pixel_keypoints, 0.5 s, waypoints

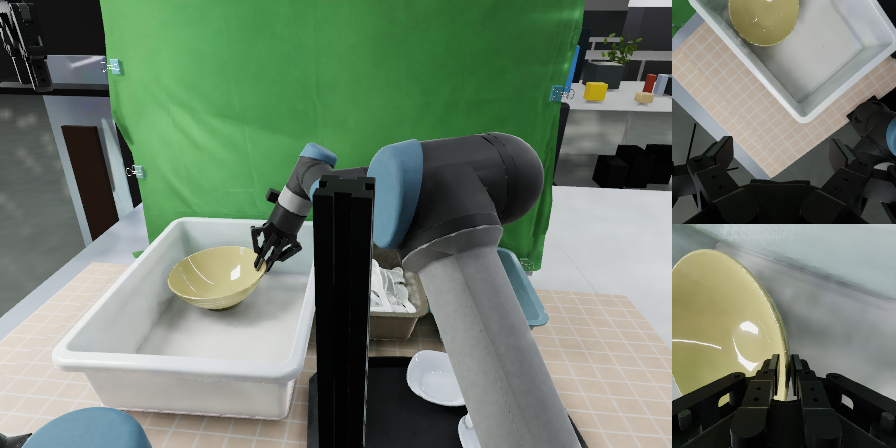R -170 93 1036, -47 84 27, 84 33 43, 12. L -418 -197 617, 2 90 44, 67 32 -67, 85. Camera 630, 0 -90 -44

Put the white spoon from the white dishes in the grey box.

R460462468428524466446534471 L172147500
